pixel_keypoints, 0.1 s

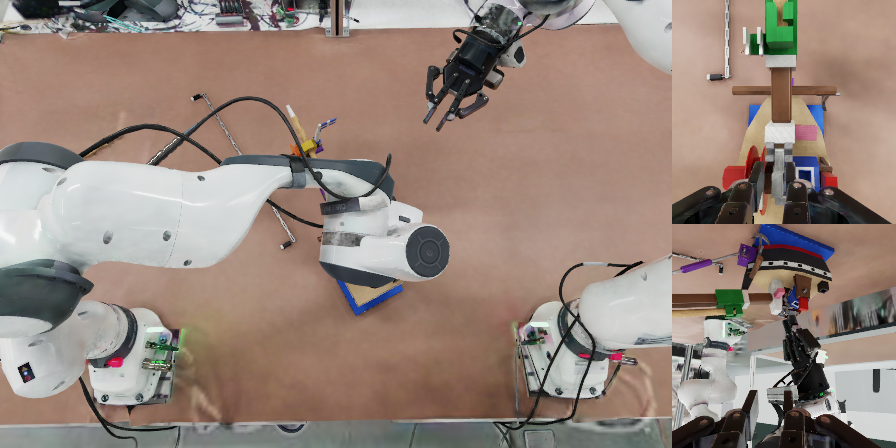R 195 -203 784, -54 83 13, 81 56 -18, 22. L 66 63 874, -18 7 98, 87 -45 19, 18. Camera 1042, -1 -34 -94

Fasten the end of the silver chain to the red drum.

R634267500590340499606354501 L547544497539536498522551497
